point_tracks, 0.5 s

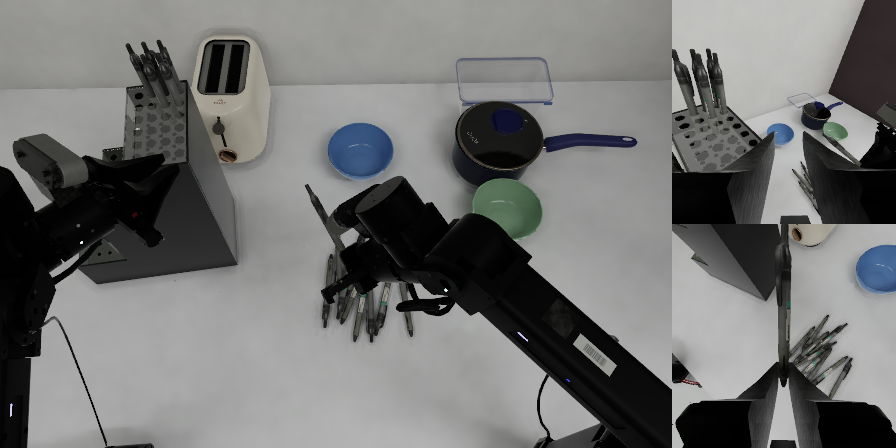R 21 50 709, -44 8 89, 78 -45 43, 9. L -198 -65 603, 64 -56 53, 77 47 -43, 25. Camera 902, -1 -44 -90
0: (401.0, 259.4, 0.602)
1: (343.4, 266.2, 0.703)
2: (360.0, 255.7, 0.715)
10: (69.4, 227.0, 0.539)
11: (176.3, 176.2, 0.593)
12: (151.6, 159.7, 0.612)

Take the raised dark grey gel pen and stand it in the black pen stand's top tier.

0: (429.5, 257.9, 0.583)
1: (358.7, 254.9, 0.678)
2: (368.7, 245.4, 0.687)
10: (122.7, 265.3, 0.533)
11: (226.9, 209.1, 0.581)
12: (203.1, 198.1, 0.609)
